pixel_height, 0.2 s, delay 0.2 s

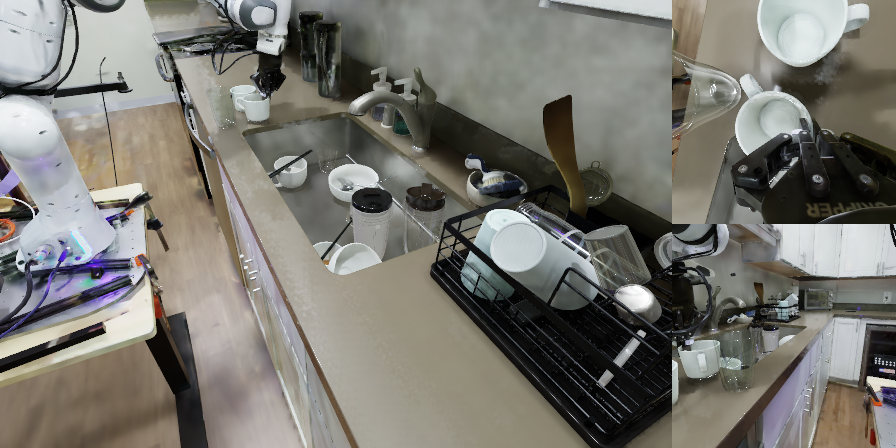R -237 436 1222, -22 98 3, 70 13 70, 8. Camera 499, 0 62 78, 100 0 0

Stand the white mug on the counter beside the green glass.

R266099062500500500529
